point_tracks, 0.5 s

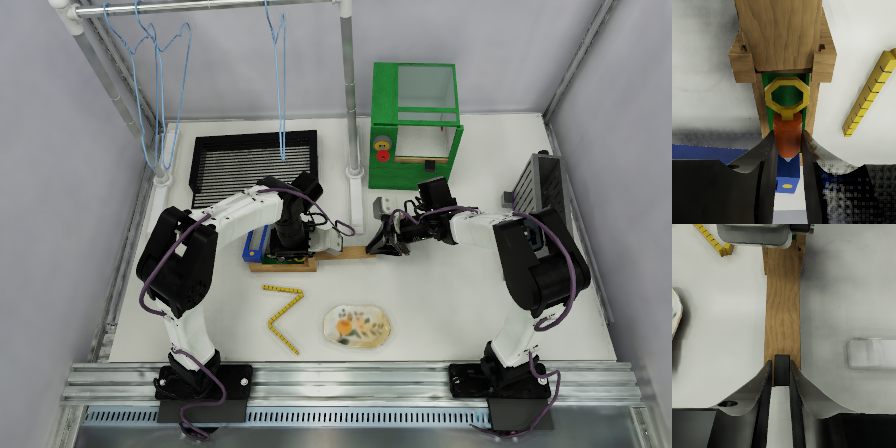R 84 53 1015, -91 24 33, -4 -86 52, 12. L -124 73 1039, 7 51 86, -2 86 -51, 20. Camera 980, -4 -50 -87
0: (423.0, 234.9, 0.975)
1: (372.7, 253.0, 1.007)
2: (371.6, 240.9, 1.023)
10: (273.8, 229.6, 0.937)
11: (283.0, 262.6, 1.029)
12: (284.3, 247.6, 1.050)

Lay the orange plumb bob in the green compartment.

0: (423.0, 234.9, 0.975)
1: (372.5, 250.7, 1.010)
2: (371.8, 243.1, 1.020)
10: (272.2, 229.5, 0.943)
11: (281.4, 259.1, 1.039)
12: (281.9, 251.6, 1.050)
